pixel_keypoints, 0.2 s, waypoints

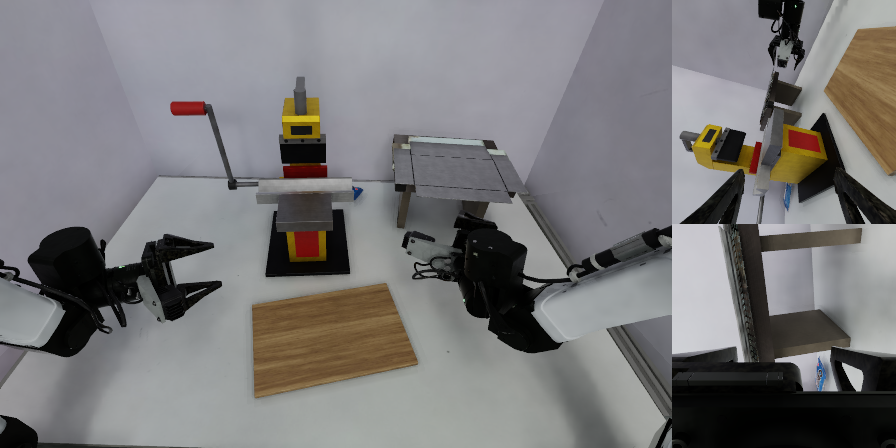R 236 17 647, 9 -52 85, -12 84 53, 81. L -209 71 557, 93 -17 31, 4 92 39, 71. Camera 589, 1 -75 -66

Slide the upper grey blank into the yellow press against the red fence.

R631552496628454471616513486 L293583497378585498366532460
